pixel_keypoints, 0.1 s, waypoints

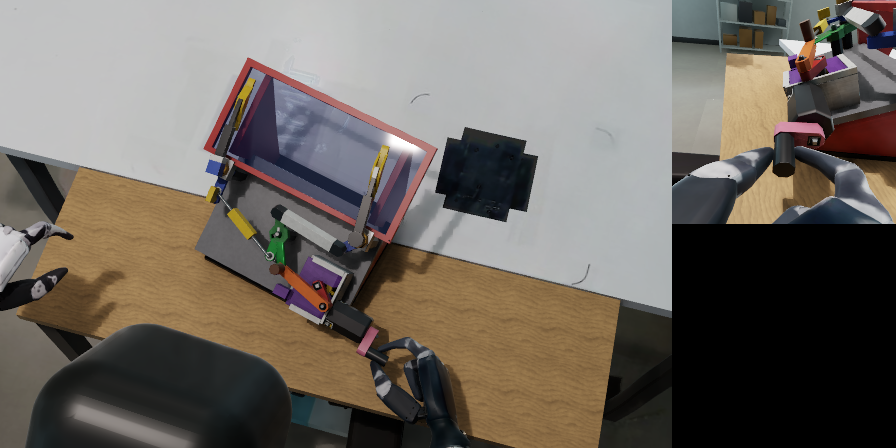R 54 180 1276, -82 -35 44, 49 -84 24, 14, tips 1 93 167, 1 132 180, -12 97 120, -32 101 120, -51 103 119. L -346 40 1192, 64 -3 77, 18 -97 -19, 37, tips -13 106 157, -14 164 162, 5 116 106, 20 117 104, 41 119 105. Camera 1315, 0 -41 -91

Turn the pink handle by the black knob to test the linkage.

R616754510536709511543689508t500499500i500500500 L146554499234510497229579499t500501500i500498500m500500500
